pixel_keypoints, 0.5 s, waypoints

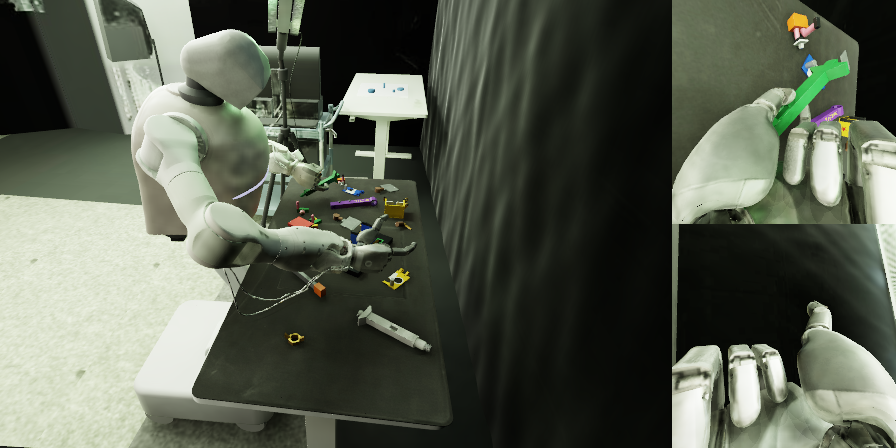R 170 26 1139, 61 -51 60, -68 -73 8, 95, tips -67 -41 197, -71 -154 195, -28 -80 96, -7 -84 89, 10 -90 78. L -54 -167 1672, 62 8 78, 73 32 -60, 14, tips -40 82 191, -40 105 191, -26 77 97, -6 79 93, 13 85 83. Camera 816, 0 -85 -53

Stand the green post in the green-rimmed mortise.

R536549500574538500544490500i500500500 L464421505491431483489428481
